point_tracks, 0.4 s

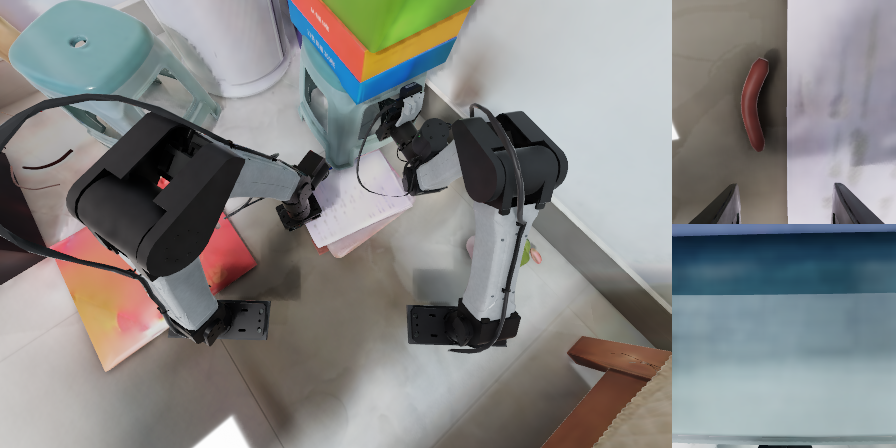R 113 -314 594, -50 -86 13, 86 -48 16, 0. L -94 -12 674, -2 28 96, 89 -44 14, 43. Camera 683, 2 -27 -96
0: (406.7, 137.5, 0.578)
1: (377.7, 100.5, 0.592)
2: (384.3, 97.3, 0.596)
10: (297.0, 204.9, 0.559)
11: (312.9, 215.2, 0.679)
12: (292.8, 224.8, 0.670)

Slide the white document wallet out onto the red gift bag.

0: (408.0, 129.1, 0.561)
1: (379.8, 88.9, 0.571)
2: (386.8, 85.8, 0.573)
10: (298.0, 206.5, 0.568)
11: (313.3, 216.5, 0.688)
12: (293.4, 225.9, 0.679)
